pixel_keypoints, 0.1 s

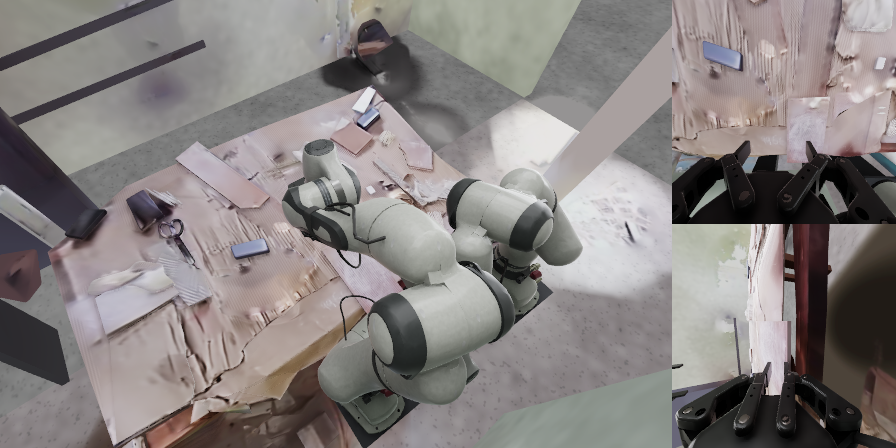R 182 268 1183, -52 -43 74, 21 77 60, 24. L -36 23 1063, 1 56 83, 82 -48 31, 88. Camera 1154, 0 -56 -83

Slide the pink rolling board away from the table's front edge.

R574645505549604502551619507 L487477500502500499475523501
